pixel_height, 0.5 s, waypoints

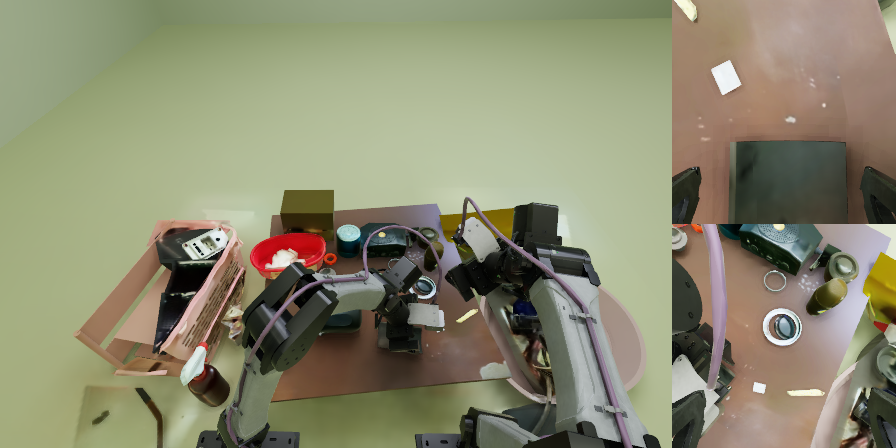R 269 559 411, -21 78 59, 85 -15 51, 89. L 185 774 368, 52 85 -8, -16 1 -99, 88. Camera 818, -1 72 70, 100 1 0

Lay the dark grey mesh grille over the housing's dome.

R467267259500500500501 L413338019498499504501
